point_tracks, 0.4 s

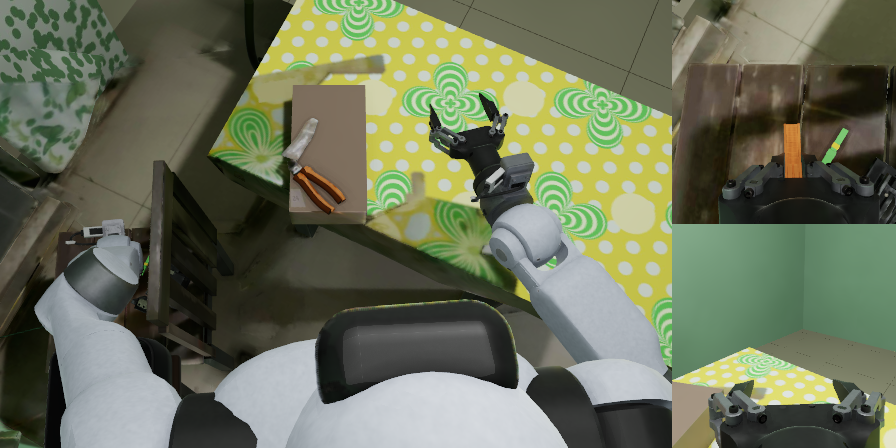R 207 -214 1020, -23 -81 55, 97 -22 7, 89. L -507 112 1410, -27 14 95, 95 -10 29, 18. Camera 1736, 0 -32 -95
0: (480.3, 152.1, 0.954)
1: (425.2, 107.7, 1.016)
2: (485.3, 94.5, 1.024)
10: (121.2, 266.7, 1.296)
11: (133.3, 269.5, 1.416)
12: (116.6, 271.4, 1.405)

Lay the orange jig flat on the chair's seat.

0: (480.4, 152.0, 0.954)
1: (425.1, 107.6, 1.015)
2: (485.5, 94.3, 1.023)
10: (122.2, 266.6, 1.297)
11: (137.2, 269.1, 1.419)
12: (114.7, 271.8, 1.404)
